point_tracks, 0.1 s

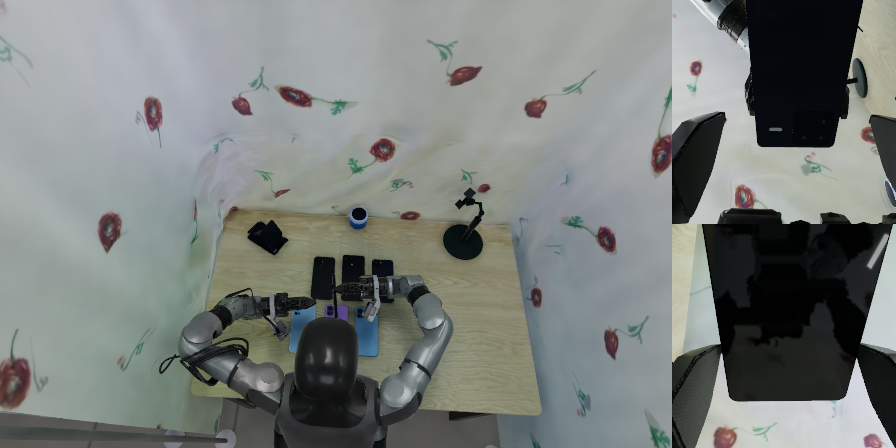R 4 174 1068, -100 4 -5, 4 -22 -97, 73. L -63 207 1055, 100 -7 6, -4 23 97, 81. Camera 1206, 1 -48 -87
0: (382.1, 286.5, 1.075)
1: (336.9, 290.0, 1.114)
2: (338.4, 287.7, 1.023)
10: (266.3, 306.3, 1.047)
11: (312.2, 303.1, 1.104)
12: (311.7, 301.6, 1.006)

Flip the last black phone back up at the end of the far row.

0: (382.1, 286.5, 1.075)
1: (337.2, 289.5, 1.094)
2: (338.0, 288.2, 1.043)
10: (269.8, 315.9, 1.037)
11: (314.1, 305.1, 1.103)
12: (315.5, 303.9, 1.004)
